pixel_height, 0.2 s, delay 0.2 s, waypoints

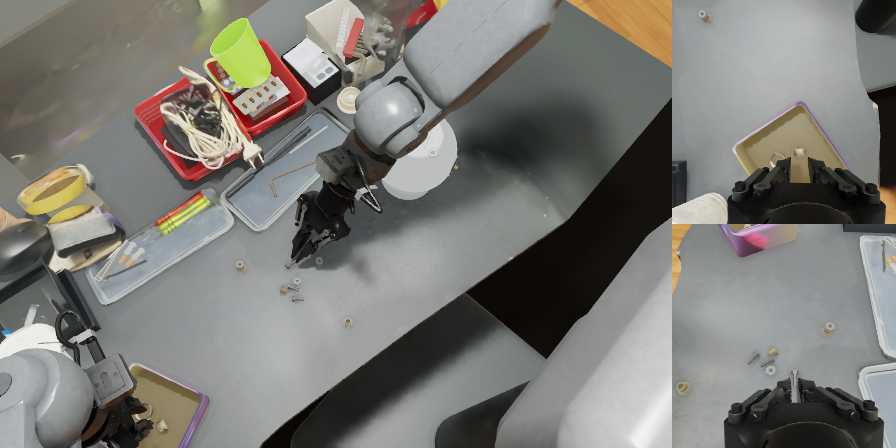R -63 948 320, -44 82 -37, -64 0 77, 11. L -256 865 64, 9 99 6, 54 0 -84, 21. Camera 973, 0 93 37, 100 0 0

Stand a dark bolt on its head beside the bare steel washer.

R295260015500500501499 L146417108500500499499
